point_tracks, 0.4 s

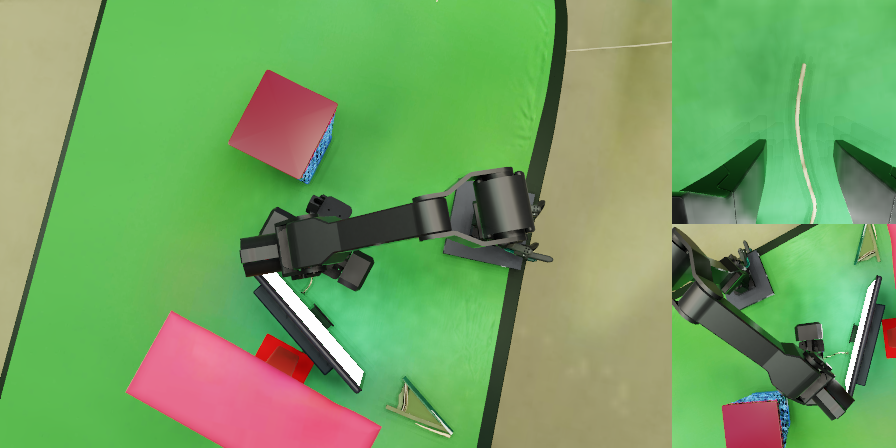R -31 48 968, 2 8 100, 88 47 -5, 34. Camera 1005, 0 -9 -100
0: (314.5, 248.5, 0.849)
1: (304.7, 243.9, 0.970)
2: (331.8, 258.5, 0.967)

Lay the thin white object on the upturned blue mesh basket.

0: (315.1, 249.1, 0.857)
1: (305.5, 244.4, 0.978)
2: (332.1, 258.7, 0.975)
